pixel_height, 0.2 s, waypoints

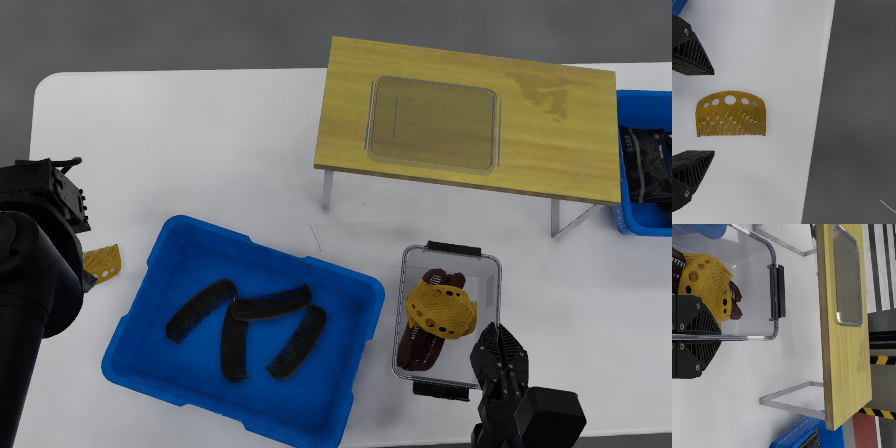R 229 741 111, 8 57 81, 99 5 -13, 4. L -319 808 231, 0 100 0, -25 0 97, 71. Camera 869, 4 94 33, 100 -4 0

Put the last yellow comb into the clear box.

R495338128500500500496 L085258050500499500501
